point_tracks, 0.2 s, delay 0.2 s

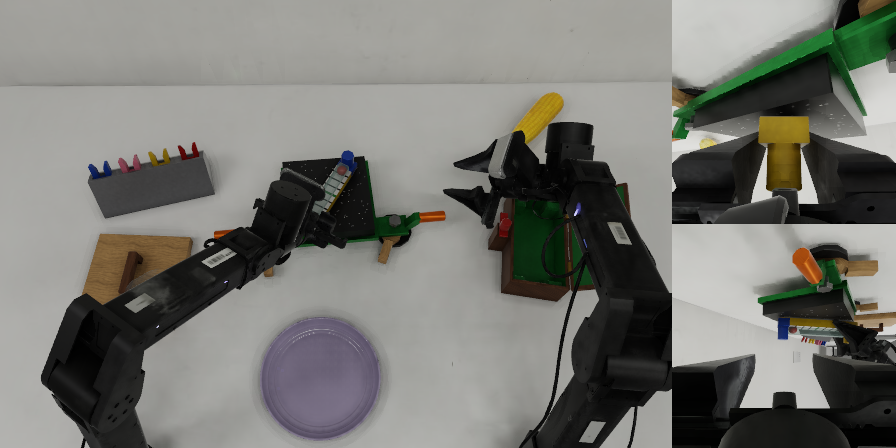R 201 -77 867, -82 -10 57, -39 82 -42, 53. L -34 -22 926, 35 -28 89, -88 -43 21, 32. Camera 885, -2 -47 -88
0: (528.3, 182.5, 0.799)
1: (461.5, 162.0, 0.883)
2: (448.7, 196.0, 0.852)
10: (288.5, 231.4, 0.818)
11: (304.7, 205.8, 0.931)
12: (329.8, 218.1, 0.920)

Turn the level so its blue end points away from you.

0: (528.4, 182.4, 0.799)
1: (461.6, 161.8, 0.883)
2: (448.7, 196.0, 0.852)
10: (322.9, 237.0, 0.810)
11: (320.4, 208.2, 0.920)
12: (331.5, 208.5, 0.920)
